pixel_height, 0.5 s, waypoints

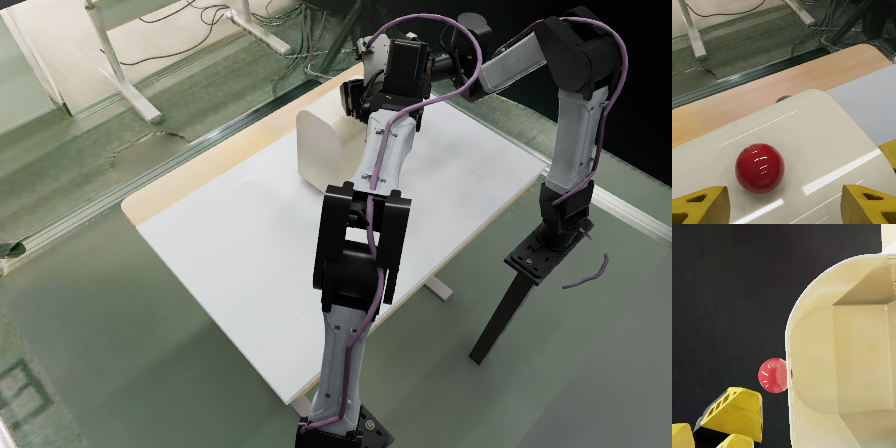R 107 605 823, -94 -1 -34, 0 100 -3, 78. L 51 564 735, -28 44 85, 95 1 31, 43. Camera 816, 0 80 60, 100 0 0

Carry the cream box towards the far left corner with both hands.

R387076214501503500460 L361089252500500500499
